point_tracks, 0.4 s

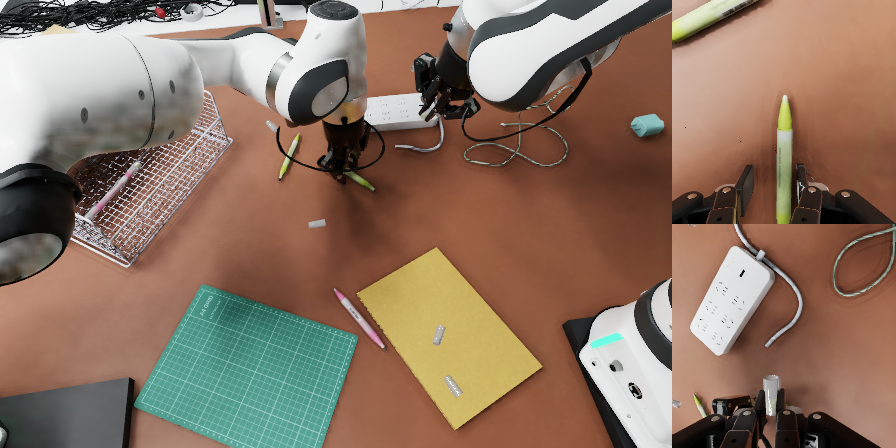R 163 -198 759, -19 32 93, 66 74 -12, 13. L 24 -106 889, 8 55 83, 63 -67 38, 40. Camera 716, -3 -53 -85
0: (459.3, 67.0, 0.648)
1: (421.8, 105.3, 0.761)
2: (434.6, 118.6, 0.757)
10: (343.9, 130.2, 0.789)
11: (356.2, 163.6, 0.900)
12: (338.3, 181.7, 0.877)

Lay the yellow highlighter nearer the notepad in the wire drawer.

0: (459.2, 67.0, 0.648)
1: (424.2, 107.9, 0.760)
2: (432.1, 116.0, 0.758)
10: (344.3, 129.0, 0.795)
11: (358.5, 162.1, 0.906)
12: (340.0, 180.3, 0.884)
